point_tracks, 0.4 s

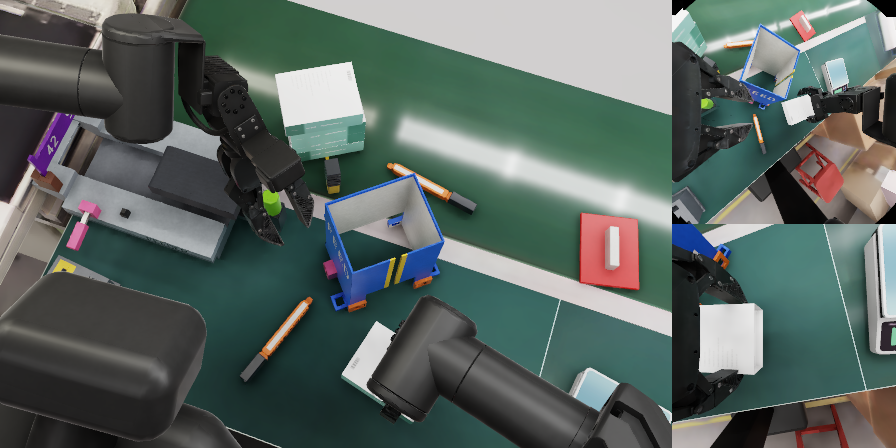R 111 248 1141, 0 34 94, -55 78 -28, 98. L -64 5 1014, 30 67 67, -80 57 -21, 41. Camera 1200, 0 -34 -94
0: (416.4, 373.1, 1.028)
1: (427.8, 353.0, 1.158)
2: (387.8, 417.3, 1.124)
10: (256.6, 163.7, 0.933)
11: (271.3, 240.0, 1.008)
12: (307.2, 214.9, 1.020)

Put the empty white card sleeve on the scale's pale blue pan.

0: (446.0, 379.7, 1.020)
1: (460.6, 365.0, 1.146)
2: (409.3, 416.3, 1.120)
10: (233.5, 186.6, 0.943)
11: (263.5, 264.8, 1.003)
12: (292.0, 233.0, 1.026)
